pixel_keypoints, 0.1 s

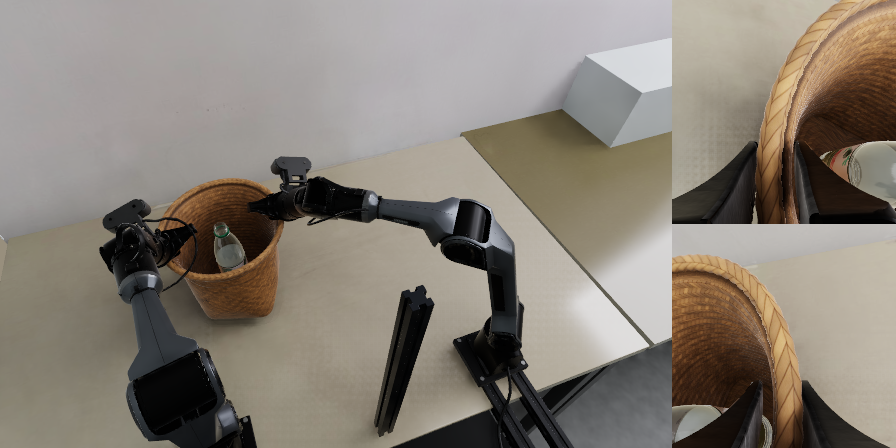R -137 -36 967, -50 4 86, 86 -5 50, 19. L -350 52 886, -16 5 99, 84 -53 16, 21. Camera 948, 1 -67 -75

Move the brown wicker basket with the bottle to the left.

R445479488418484494433484489 L294552487320541488304552490
